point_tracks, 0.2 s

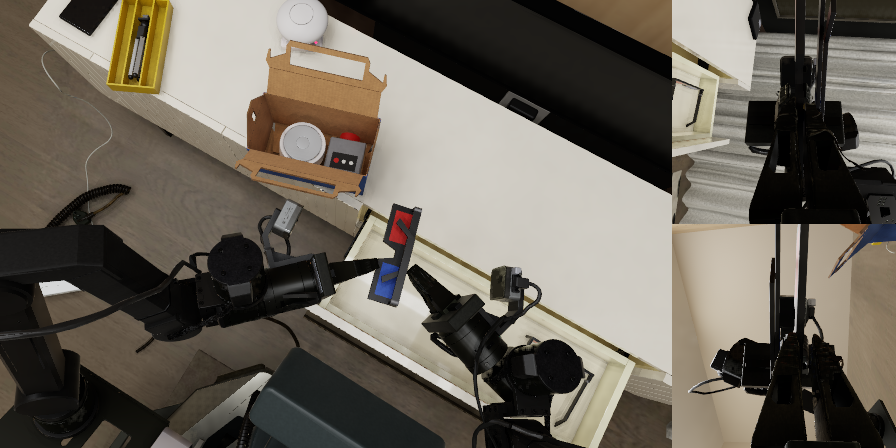R 98 62 630, -66 -75 9, -13 22 97, 10. L 49 54 623, 96 -21 20, 16 -21 -96, 5. Camera 869, 0 -18 -98
0: (476.2, 344.2, 0.620)
1: (415.8, 271.0, 0.616)
2: (409.3, 273.9, 0.645)
10: (282.1, 288.8, 0.598)
11: (376.6, 264.8, 0.611)
12: (372.1, 267.3, 0.635)

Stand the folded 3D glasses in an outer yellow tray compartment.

0: (498.2, 359.5, 0.615)
1: (436.7, 284.6, 0.618)
2: (431.6, 286.8, 0.647)
10: (282.1, 288.8, 0.598)
11: (376.2, 265.0, 0.613)
12: (372.5, 267.1, 0.633)
